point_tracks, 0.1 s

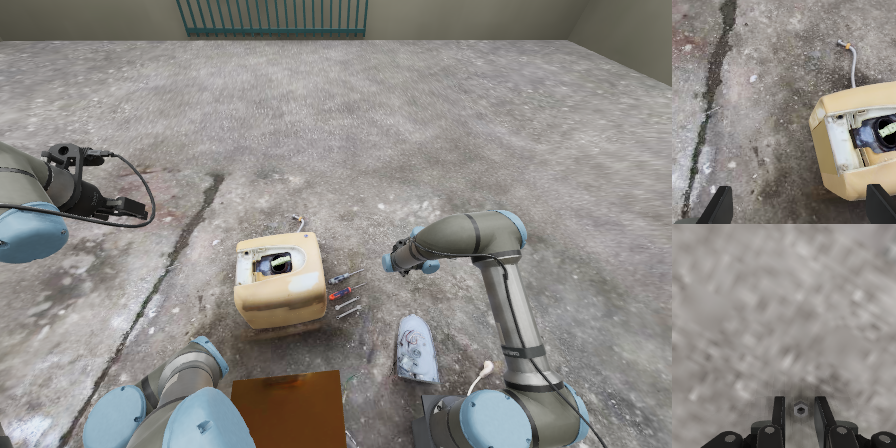R 348 248 1361, -3 66 75, 78 -46 43, 23. L -495 -17 638, 0 23 97, 100 -1 1, 87. Camera 1191, 3 -66 -75
0: (410.5, 259.8, 1.270)
1: (402.1, 275.5, 1.351)
2: (407.8, 270.9, 1.370)
10: (80.7, 200.6, 0.522)
11: (150.0, 216.3, 0.639)
12: (104.4, 216.9, 0.638)

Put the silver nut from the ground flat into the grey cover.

0: (410.5, 259.6, 1.270)
1: (403.5, 273.9, 1.356)
2: (406.2, 271.8, 1.365)
10: (80.6, 200.6, 0.522)
11: (150.0, 216.3, 0.639)
12: (104.4, 216.9, 0.638)
